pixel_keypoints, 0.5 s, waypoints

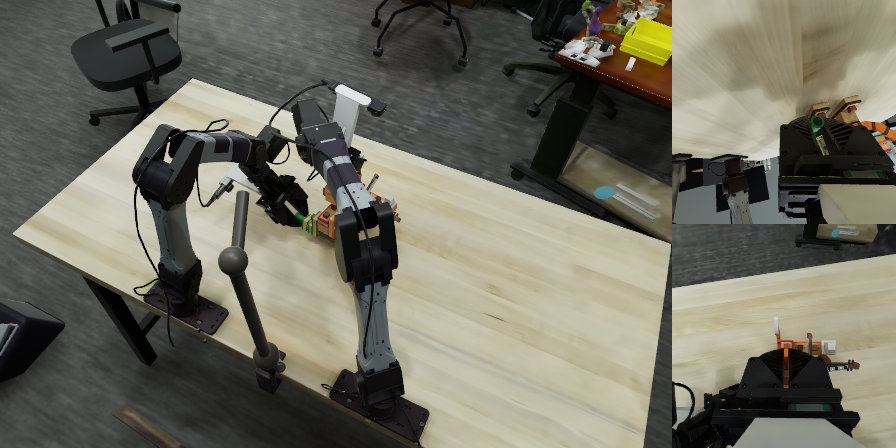R 41 -148 1219, 43 -1 90, 80 46 -37, 5. L -92 -15 1327, 53 64 56, 59 -75 30, 18. Camera 1064, 0 -63 -78

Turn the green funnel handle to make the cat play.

R494409514512421512519426514 L441434503472474503465488505
